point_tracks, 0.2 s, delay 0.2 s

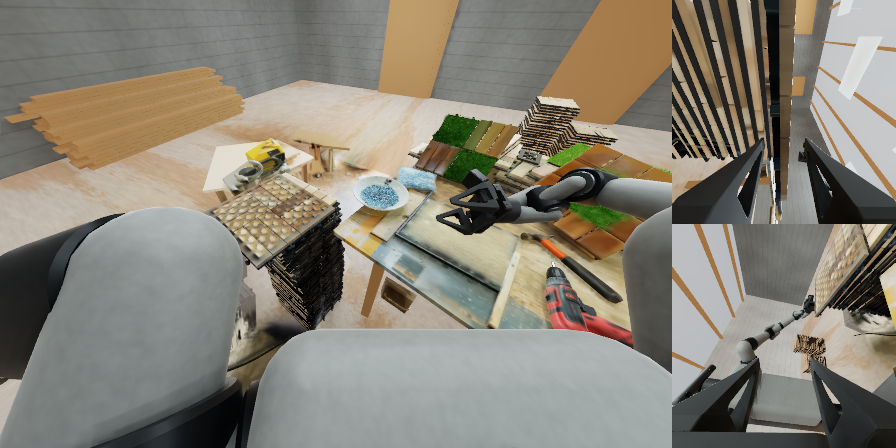R 245 -30 437, -100 0 -1, -1 53 85, 62. L -338 50 605, 66 -58 48, -3 -66 -75, 48. Base. Camera 543, 0 -69 -72
0: (502.6, 210.5, 0.439)
1: (458.4, 198.3, 0.402)
2: (439.7, 220.5, 0.472)
10: (183.5, 267.9, 0.547)
11: (218.9, 233.7, 0.579)
12: (229.1, 247.2, 0.631)
base: (0.000, 0.000, 0.000)

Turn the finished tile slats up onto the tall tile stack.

0: (502.6, 210.6, 0.439)
1: (458.4, 198.3, 0.402)
2: (439.6, 220.7, 0.473)
10: (180.0, 270.5, 0.542)
11: (215.9, 235.8, 0.574)
12: (226.5, 249.5, 0.626)
